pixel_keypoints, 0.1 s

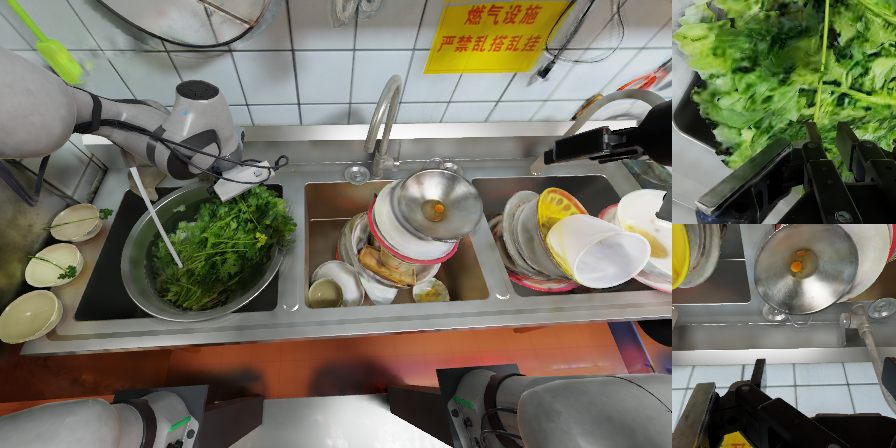R 375 -104 423, -7 -2 100, -100 4 -7, 88. L -281 -74 768, -11 47 87, -77 52 -38, 20. Camera 937, 3 -50 -87

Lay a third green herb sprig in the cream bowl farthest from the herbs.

L394421503399466504409458500
